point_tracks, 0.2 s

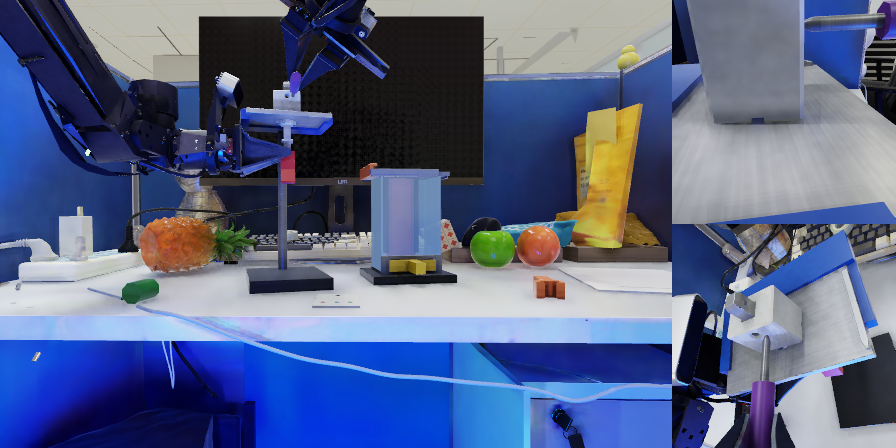R -48 -182 489, -48 52 71, 81 57 13, 11. L -76 -102 558, 99 -1 15, 15 1 -99, 17. Camera 99, -1 -100 -2
0: (345.0, -12.3, 0.405)
1: (287.3, 70.9, 0.487)
2: (307.9, 86.2, 0.491)
10: (195.0, 151.2, 0.540)
11: (282.6, 150.3, 0.540)
12: (282.3, 154.8, 0.576)

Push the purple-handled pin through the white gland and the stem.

0: (345.0, -12.6, 0.404)
1: (291.0, 73.4, 0.488)
2: (304.2, 83.2, 0.491)
10: (191.8, 148.9, 0.537)
11: (280.2, 148.1, 0.549)
12: (279.5, 150.8, 0.570)
